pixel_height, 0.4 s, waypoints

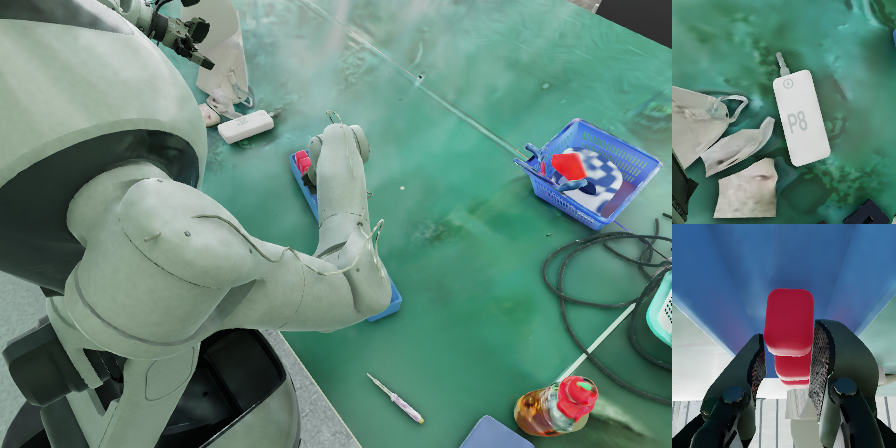R -42 797 689, -18 89 43, -92 0 -39, 27. L -300 599 936, 78 59 21, 26 0 -96, 121. Camera 847, 0 82 58, 100 0 0

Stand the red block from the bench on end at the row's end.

R318182048500499500498
